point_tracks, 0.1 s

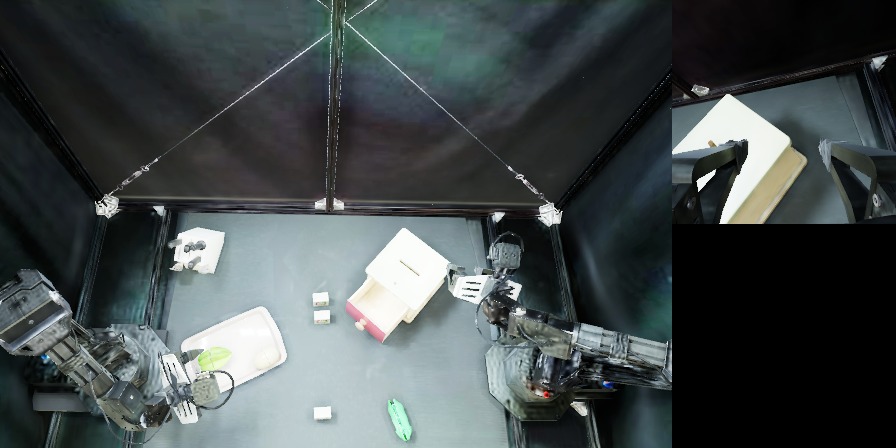R 287 101 1173, -22 -39 89, 94 15 30, 63. L -294 319 1174, 38 -20 90, -30 -95 -8, 63. Camera 1255, 3 -44 -90
0: (490.1, 296.6, 1.065)
1: (448.0, 266.6, 1.160)
2: (480.0, 271.2, 1.185)
10: (169.1, 392.0, 1.066)
11: (199.0, 348.9, 1.171)
12: (210.8, 383.1, 1.177)

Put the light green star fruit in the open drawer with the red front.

0: (490.0, 296.7, 1.065)
1: (447.9, 266.7, 1.160)
2: (479.9, 271.2, 1.185)
10: (173.9, 387.3, 1.080)
11: (202.4, 344.9, 1.186)
12: (214.3, 378.5, 1.193)
